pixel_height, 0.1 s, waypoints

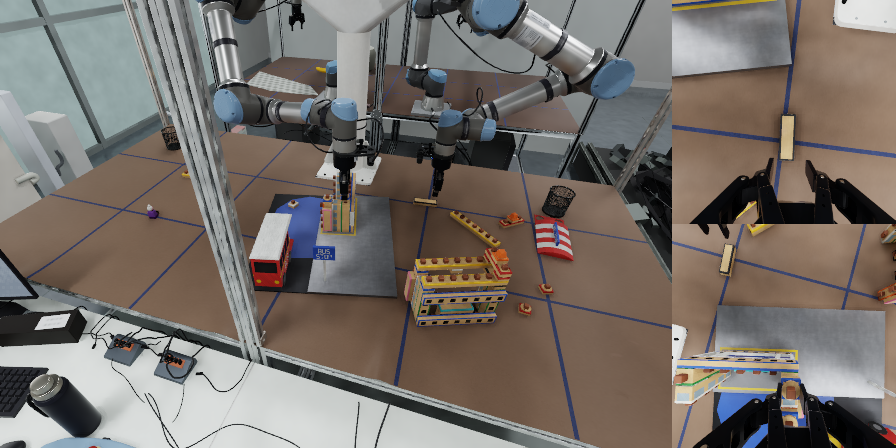R 29 672 1004, 2 100 -1, -7 -1 -100, 31. L 403 774 1183, 0 100 0, 21 0 98, 54. Camera 842, 0 62 78, 100 0 0

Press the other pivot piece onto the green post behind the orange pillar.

R345196165500500500469 L435191068500500500499
